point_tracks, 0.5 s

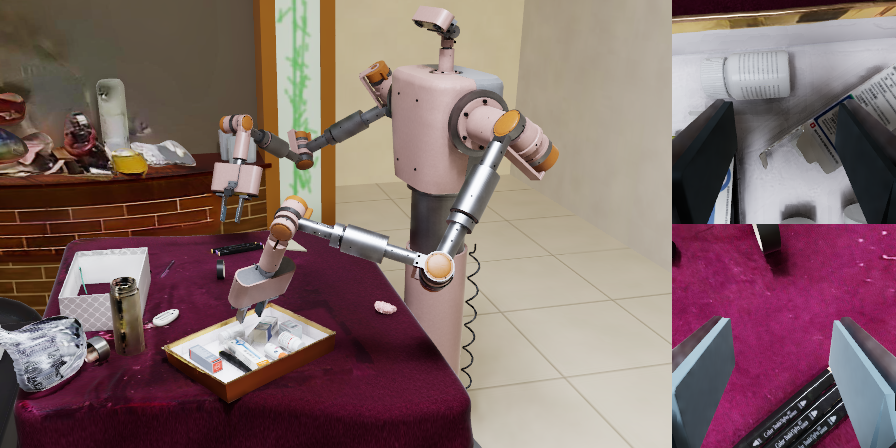R -311 -18 2150, -14 98 -13, -96 -10 24, 40. L -200 208 1687, -31 68 67, 77 -23 59, 42. Camera 857, 0 -94 -34
0: (236.7, 178.2, 2.166)
1: (240.0, 218.8, 2.143)
2: (221.0, 216.8, 2.157)
10: (262.3, 281.5, 1.606)
11: (260.9, 309.7, 1.705)
12: (238.1, 317.9, 1.668)

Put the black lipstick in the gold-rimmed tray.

0: (236.7, 178.2, 2.166)
1: (240.0, 218.8, 2.142)
2: (221.0, 216.8, 2.157)
10: (272.3, 255.8, 1.743)
11: (265.7, 284.2, 1.838)
12: (247.1, 292.5, 1.793)
